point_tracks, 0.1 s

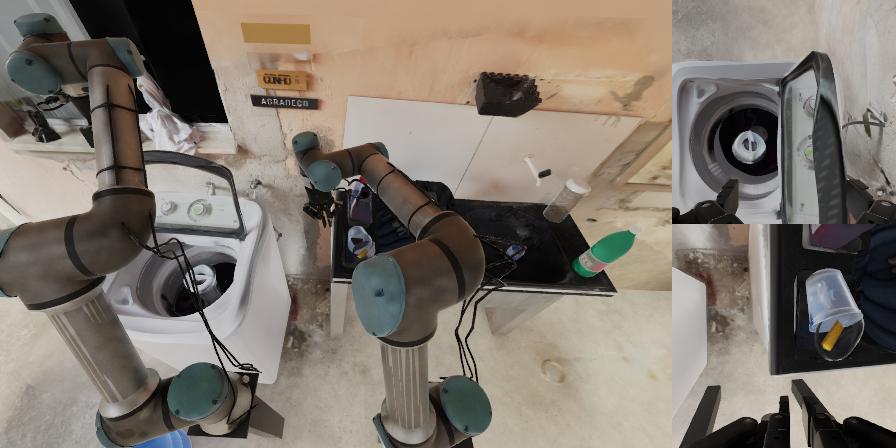R -30 -4 993, 18 72 67, 98 -9 -17, 14. L -633 -231 853, -1 61 79, 9 -79 61, 87. Camera 1078, 2 -62 -78
0: (319.7, 195.4, 0.912)
1: (322.5, 223.3, 0.996)
2: (332.2, 222.4, 0.990)
10: (95.7, 108.3, 0.758)
11: (131.4, 135.0, 0.886)
12: (111.9, 157.8, 0.821)

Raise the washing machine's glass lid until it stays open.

0: (319.8, 195.3, 0.912)
1: (322.5, 223.2, 0.995)
2: (332.1, 222.3, 0.990)
10: (94.6, 108.1, 0.755)
11: (130.6, 134.8, 0.883)
12: (111.0, 157.7, 0.818)
